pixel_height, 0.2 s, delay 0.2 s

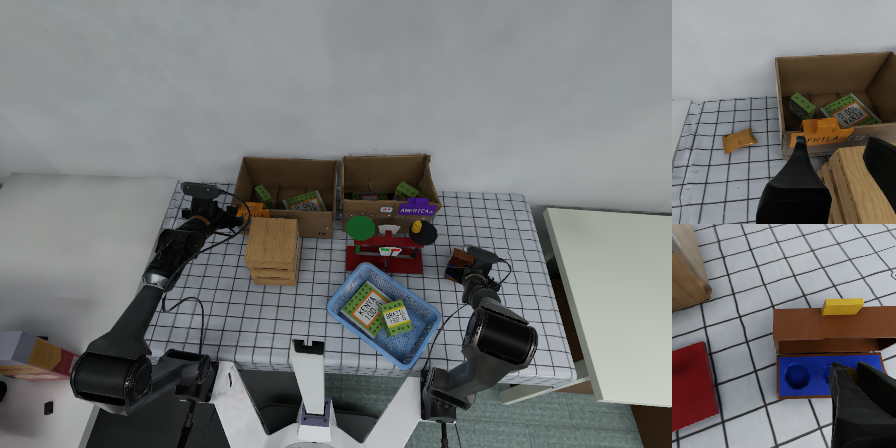R 406 958 457, 27 74 62, 92 -1 -39, 12. L -267 759 537, 13 57 81, 99 0 -16, 48. Camera 1026, 1 84 54, 100 -2 0

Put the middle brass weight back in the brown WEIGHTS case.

R470272054503501500493 L225207267500500500501
